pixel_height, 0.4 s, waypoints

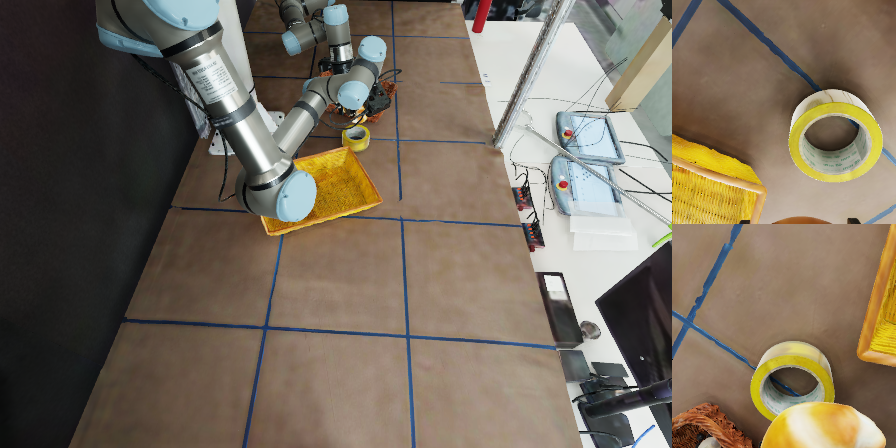R 72 827 1063, -8 94 33, -86 10 -50, 48. L 39 832 1084, 15 92 -35, 79 11 61, 67. Camera 1004, -1 82 58, 100 1 0

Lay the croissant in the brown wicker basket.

R359112179500500500524 L349110173499500500460
